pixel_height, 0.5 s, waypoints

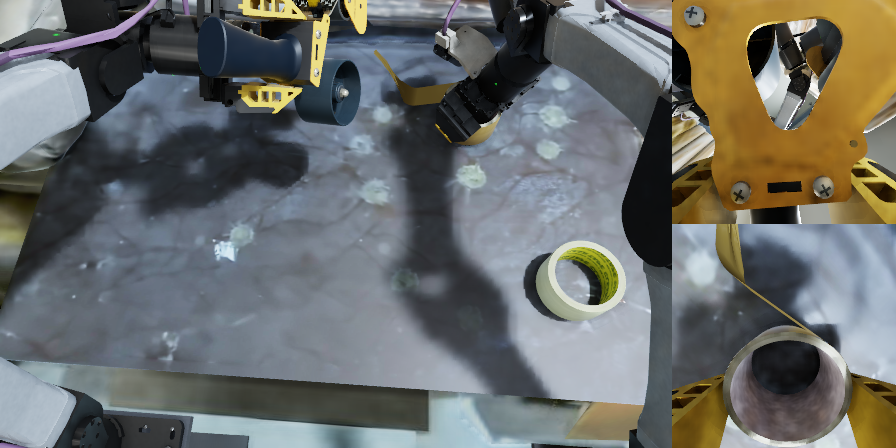R 172 624 455, -19 96 23, 75 -1 66, 88. L -63 387 355, 99 11 -4, 10 -67 73, 60. Camera 663, -5 92 40, 100 5 0

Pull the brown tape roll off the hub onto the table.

R473114036496499498497 L293054276500500500461
